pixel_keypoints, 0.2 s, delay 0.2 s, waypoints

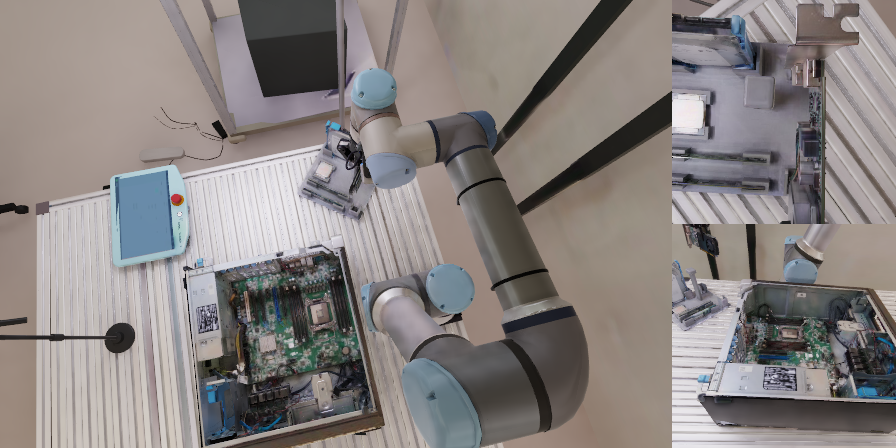R 65 -139 924, 0 29 96, 92 38 -11, 15. Camera 1114, 0 -29 -96

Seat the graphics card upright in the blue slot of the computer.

R528383500521416499529421501
